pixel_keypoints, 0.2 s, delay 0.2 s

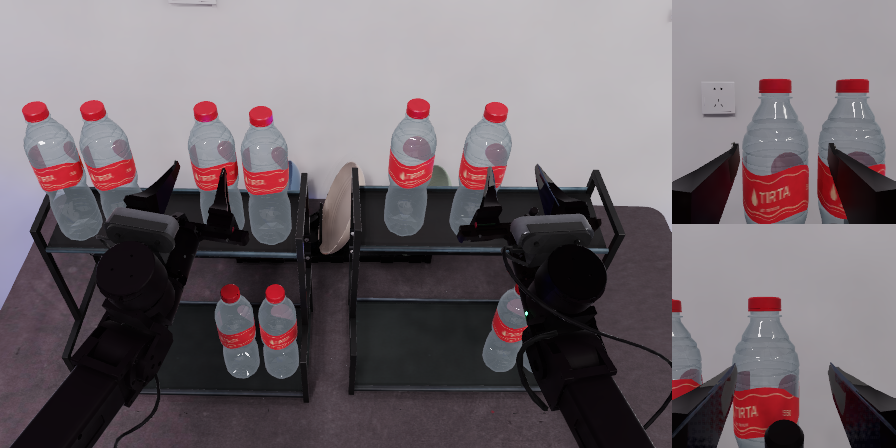R 228 -60 803, -9 -88 46, 100 -6 8, 61. L -174 -61 798, 20 -87 45, 98 15 -13, 62. Camera 1030, 1 -68 -73

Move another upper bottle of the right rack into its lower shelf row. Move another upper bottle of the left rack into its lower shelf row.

R695498452637373457705367458 L326493456390375463324361463
